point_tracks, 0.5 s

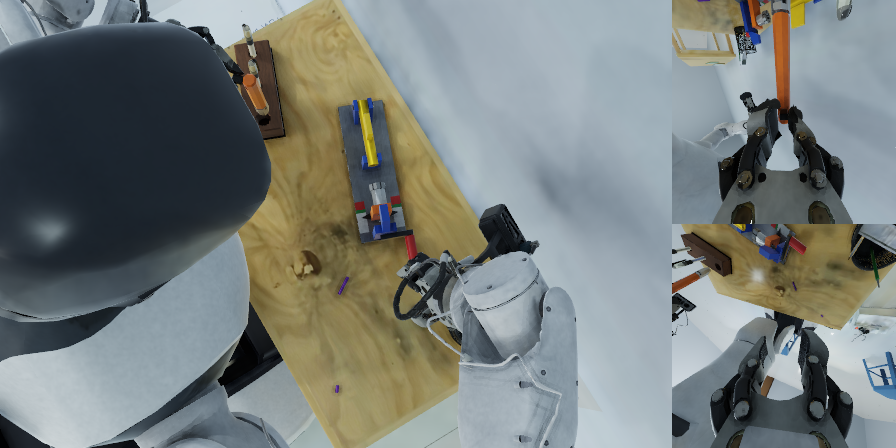R 100 79 1070, -33 -5 94, 54 81 23, 44. L -142 -202 1156, 89 36 28, 36 -93 7, 10. Camera 1359, 0 -16 -99
0: (458.1, 298.1, 0.957)
1: (401.4, 265.9, 1.062)
2: (427.2, 305.5, 1.077)
10: (150.8, 40.6, 1.123)
11: (237.2, 67.6, 1.157)
12: (229.2, 87.6, 1.155)

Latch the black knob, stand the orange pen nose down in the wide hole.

0: (458.7, 298.4, 0.956)
1: (402.1, 266.2, 1.062)
2: (428.0, 306.1, 1.077)
10: (152.3, 39.2, 1.146)
11: (235.4, 69.2, 1.183)
12: (230.4, 82.0, 1.180)
